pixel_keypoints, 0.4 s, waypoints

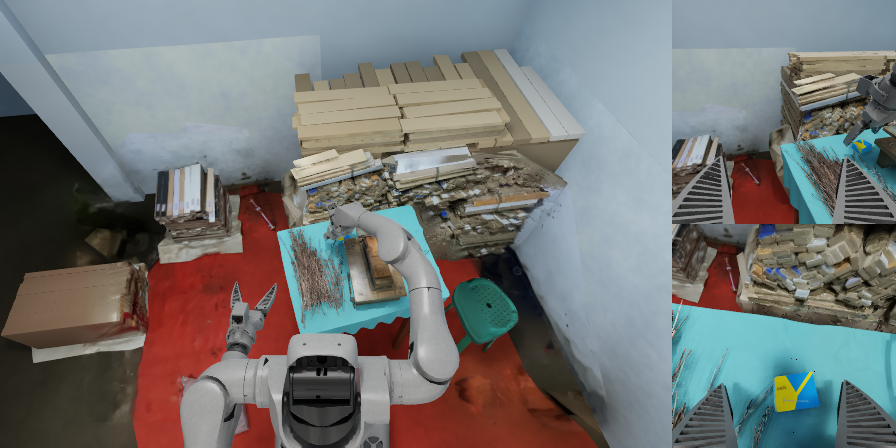R 12 40 1523, -2 17 99, 93 -36 8, 116. L -270 211 1180, 3 -60 80, 100 3 -1, 119. Camera 1353, 0 -55 -83

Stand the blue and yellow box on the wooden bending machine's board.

R504508502493519504514508501
